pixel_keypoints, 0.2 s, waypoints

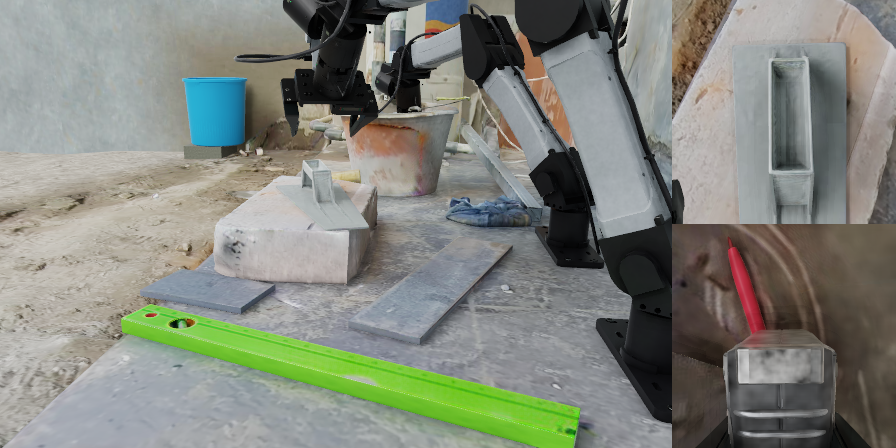R 186 -161 1445, 14 80 58, 77 -45 44, 37. L -20 -151 932, -17 56 81, 97 -3 23, 92. Camera 305, 0 -96 -27

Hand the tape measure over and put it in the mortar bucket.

R575339501576409503582404492 L497292511522377507450381508
